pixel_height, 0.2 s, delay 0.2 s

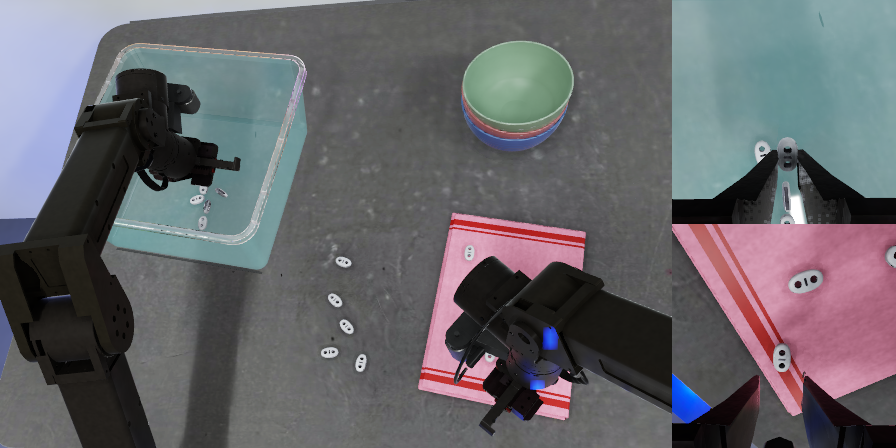R 105 794 201, 1 100 0, 68 0 73, 25. L -320 788 536, 10 93 35, 97 -1 -24, 11. Camera 844, -13 87 48, 99 15 0

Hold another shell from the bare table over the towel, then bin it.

R525391024500501500501 L201170072500499500514
